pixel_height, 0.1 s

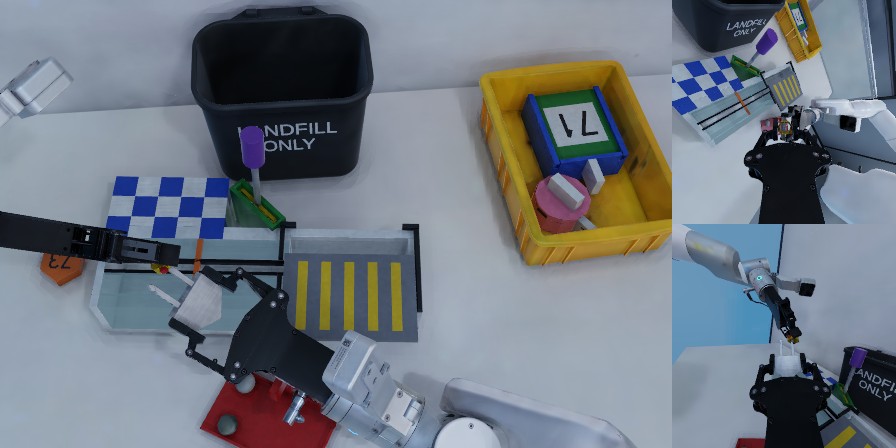R -117 587 265, -86 -27 43, 48 -17 86, 46. L -154 543 295, 75 64 19, 65 -64 -42, 23. Camera 744, 0 86 51, 100 0 0

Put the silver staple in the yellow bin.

R203305157500500500454 L162261193499500500477
